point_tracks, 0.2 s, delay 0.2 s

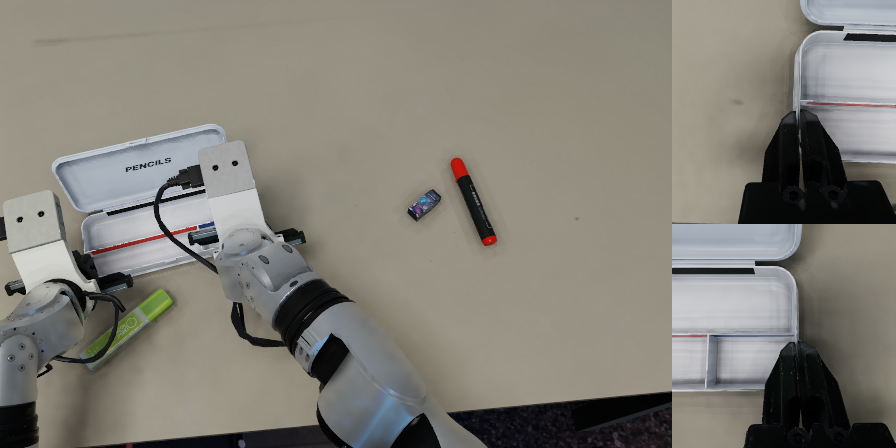R -110 -3 710, -20 -28 94, 96 -24 13, 1. L -299 47 692, -21 -27 94, 95 -29 13, 2. Camera 665, 0 -44 -90
0: (252.0, 253.7, 0.598)
1: (237.2, 223.3, 0.709)
2: (254.4, 219.1, 0.712)
10: (62.0, 303.1, 0.579)
11: (94.5, 260.5, 0.693)
12: (75.6, 266.1, 0.690)

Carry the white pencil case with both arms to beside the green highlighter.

0: (251.6, 258.4, 0.600)
1: (229.2, 230.9, 0.711)
2: (261.6, 221.8, 0.716)
10: (62.6, 305.7, 0.581)
11: (102.3, 261.0, 0.697)
12: (67.9, 271.2, 0.691)
